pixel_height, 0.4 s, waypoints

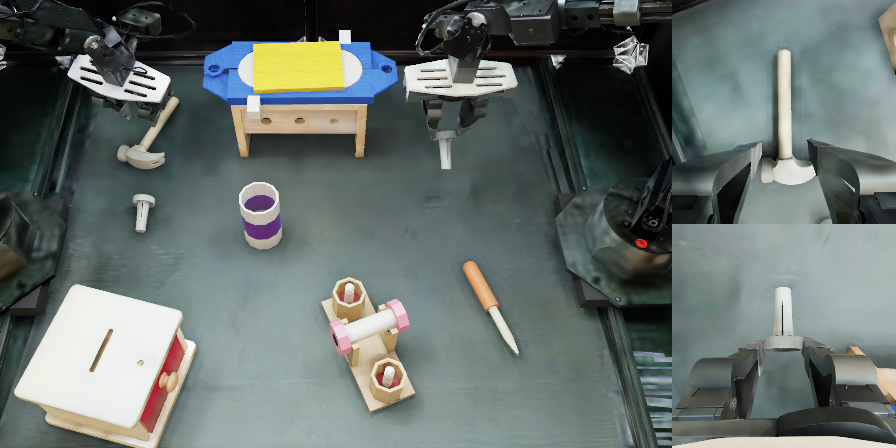R 176 731 650, -5 100 4, -99 -4 -9, 29. L -300 788 722, 8 96 25, 95 1 -32, 39. Camera 857, 2 84 55, 100 -2 0

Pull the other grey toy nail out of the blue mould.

R450160077475505495488 L140116069500500500501
